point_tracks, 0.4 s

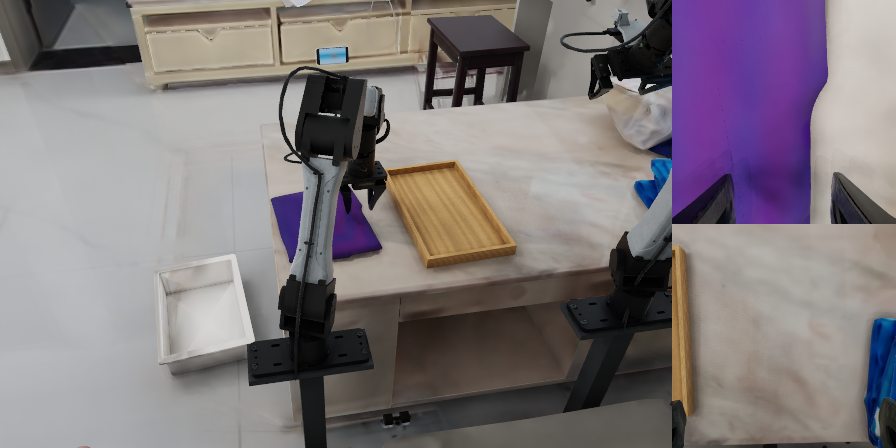R 528 -251 1076, -6 39 92, 99 -10 10, 98. L 50 -41 1252, -2 81 59, 97 -13 21, 50. Camera 789, -1 -78 -63
0: (654.6, 47.4, 0.965)
1: (588.3, 92.6, 1.069)
2: (647.6, 87.8, 1.082)
10: (361.0, 157.0, 1.182)
11: (374.0, 203.3, 1.260)
12: (343.3, 207.4, 1.245)

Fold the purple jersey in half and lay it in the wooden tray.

10: (363.4, 152.8, 1.184)
11: (377.0, 198.0, 1.264)
12: (346.8, 202.8, 1.250)
